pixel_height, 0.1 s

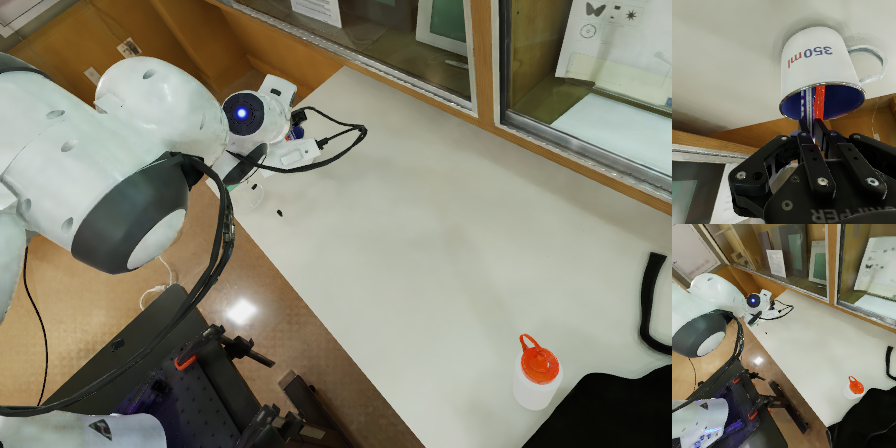R -337 586 741, -15 70 70, -98 -1 -21, 14. Camera 700, -28 78 56, 94 33 0

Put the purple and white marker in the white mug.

R287127111501499499486
